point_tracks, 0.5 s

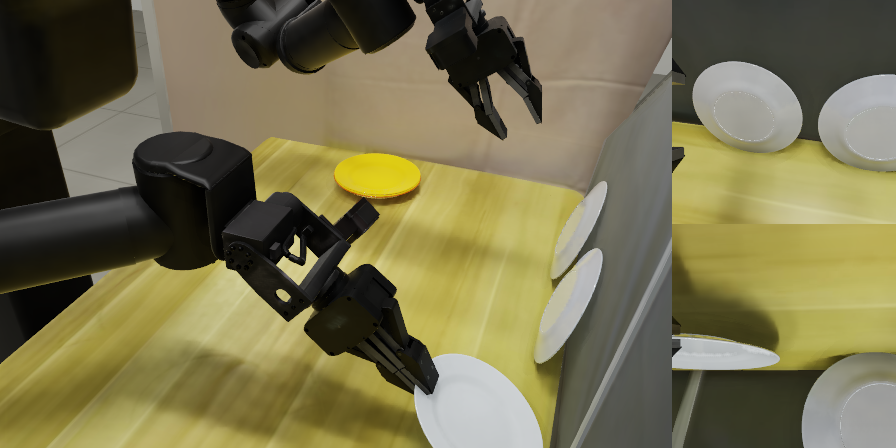R 83 152 616, 71 69 10, 59 -52 -62, 2. L 226 -131 775, 55 77 33, -80 36 49, 39. Camera 524, 0 -84 -55
0: (333.7, 294.4, 0.604)
1: (412.6, 381.1, 0.623)
2: (427.8, 372.9, 0.609)
10: (471.4, 35.7, 0.736)
11: (495.5, 129.5, 0.790)
12: (539.9, 108.5, 0.761)

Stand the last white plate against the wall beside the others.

0: (376.6, 247.1, 0.554)
1: (428.4, 351.2, 0.594)
2: (446.8, 347.7, 0.582)
10: (471.3, 35.9, 0.736)
11: (495.0, 129.9, 0.790)
12: (540.3, 108.4, 0.761)
